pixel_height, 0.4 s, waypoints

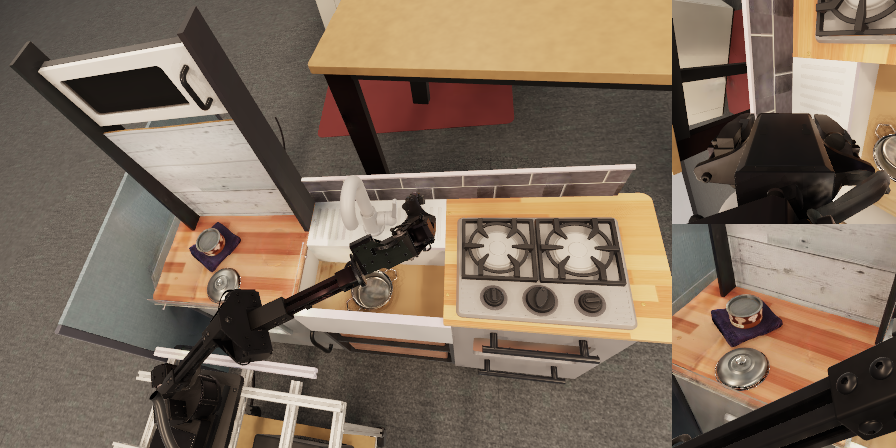R -28 613 353, 10 72 69, -11 70 -71, 50. Camera 875, -24 84 49, 96 28 0

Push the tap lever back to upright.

done
